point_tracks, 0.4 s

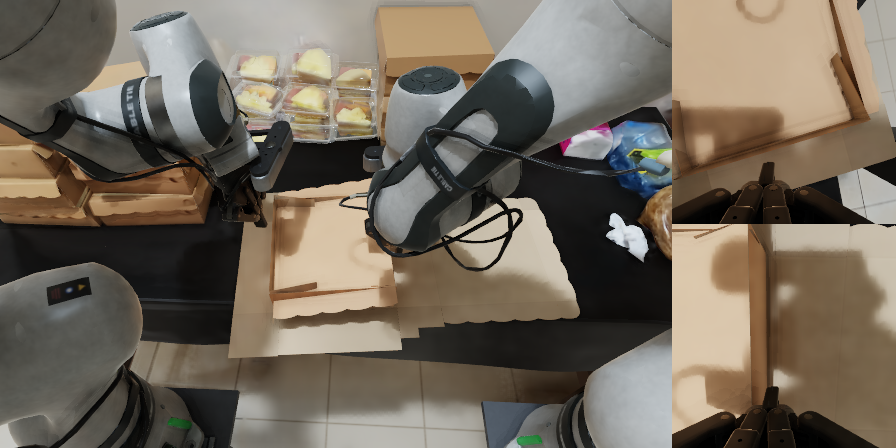R 112 45 756, 3 59 81, 100 -6 1, 0. L -134 -5 742, 20 66 72, -23 75 -62, 0. Camera 724, -3 -59 -81
0: (406.0, 207.2, 0.659)
1: (393.1, 249.2, 0.756)
2: (404.3, 248.6, 0.756)
10: (233.7, 169.9, 0.655)
11: (257.6, 225.5, 0.736)
12: (261.6, 217.0, 0.748)

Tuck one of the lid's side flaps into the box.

0: (405.8, 207.2, 0.659)
1: (393.1, 249.2, 0.756)
2: (404.3, 248.5, 0.756)
10: (255.7, 135.9, 0.692)
11: (270.6, 198.5, 0.760)
12: (277.9, 192.5, 0.771)
